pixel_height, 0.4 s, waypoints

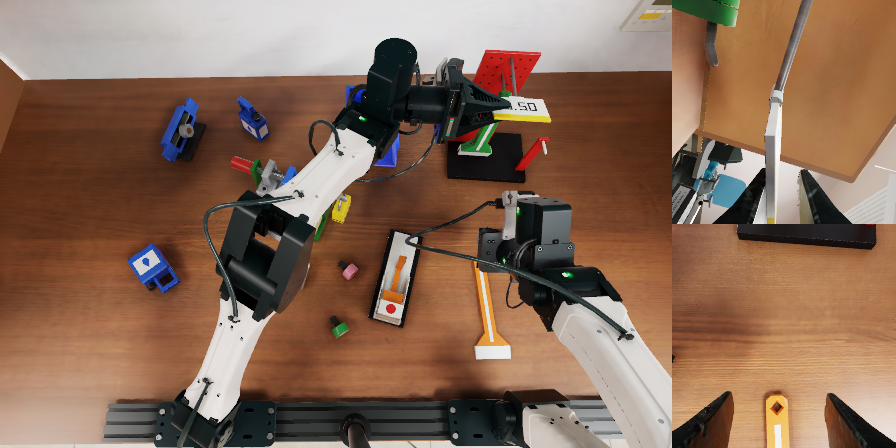R 280 686 245, 5 82 56, 100 -4 -3, 51. L 243 511 393, 100 0 -8, 2 -96 29, 16. Camera 790, -1 93 37, 100 1 0

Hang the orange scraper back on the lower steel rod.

R497284079439496505506 L499109278500500500499
